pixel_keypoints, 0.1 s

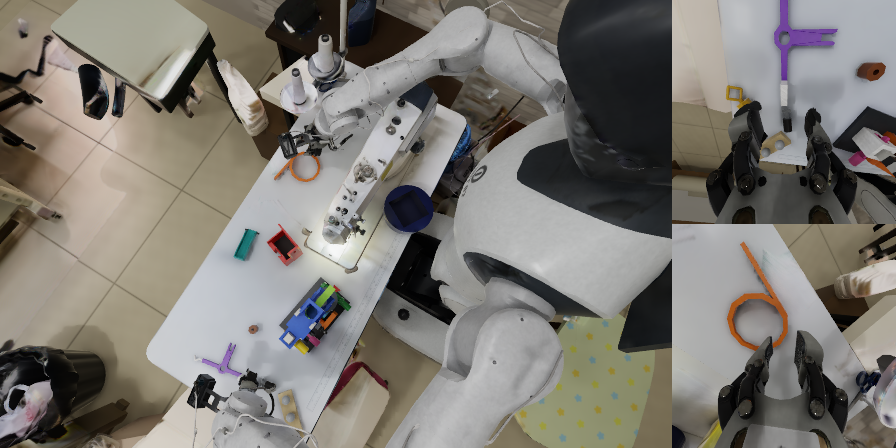R -101 -244 1037, -47 19 86, -34 -94 3, 31. L -244 435 864, -23 17 96, 33 -91 24, 55. Camera 1017, 0 -24 -97

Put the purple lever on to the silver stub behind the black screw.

R485365502473402502466376502 L409764500417717501404764499
